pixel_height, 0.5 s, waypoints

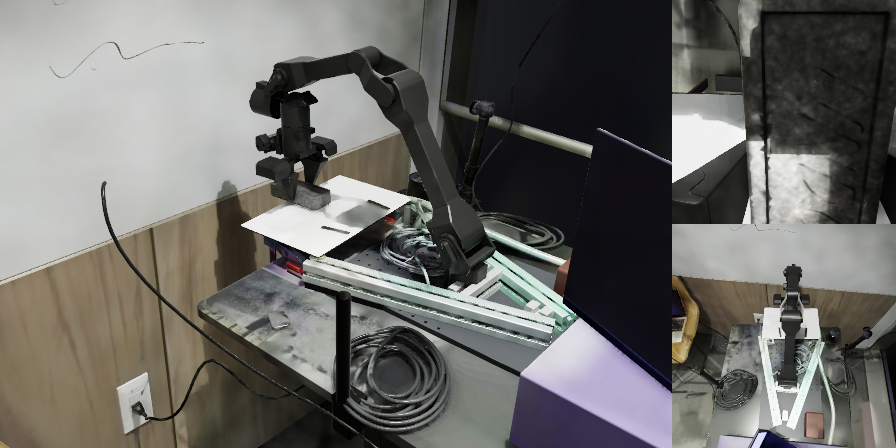R -74 622 1248, 2 100 -4, 62 2 78, 45. Camera 698, 0 49 87, 100 0 0

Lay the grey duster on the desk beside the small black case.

R282203104500551499488
